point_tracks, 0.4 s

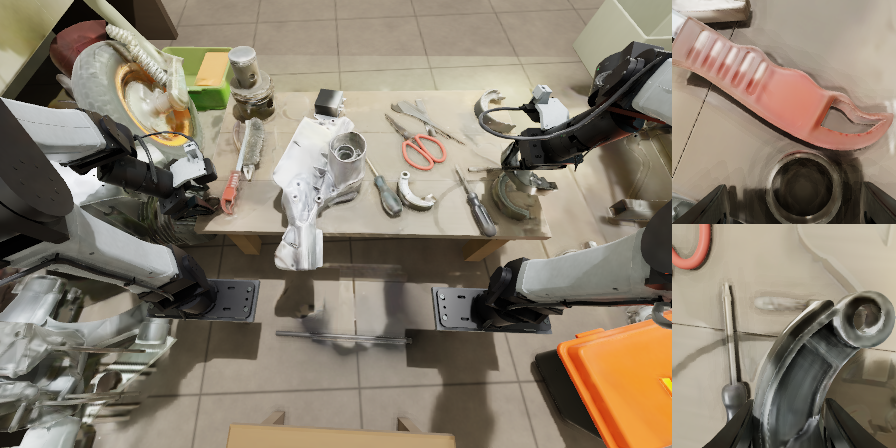R 363 -122 554, -14 14 98, 99 -6 15, 33. L -295 -58 618, 45 20 87, 38 84 -39, 64. Camera 551, -2 -43 -90
0: (574.2, 136.9, 0.436)
1: (503.4, 164.0, 0.550)
2: (526.7, 163.4, 0.558)
10: (150.9, 180.1, 0.514)
11: (209.6, 213.6, 0.602)
12: (202.2, 184.0, 0.635)

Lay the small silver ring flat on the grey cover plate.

0: (541.4, 79.2, 0.480)
1: (491.0, 113.7, 0.597)
2: (499.6, 115.4, 0.599)
10: (154.2, 183.7, 0.521)
11: (211.6, 217.1, 0.607)
12: (204.8, 188.4, 0.641)
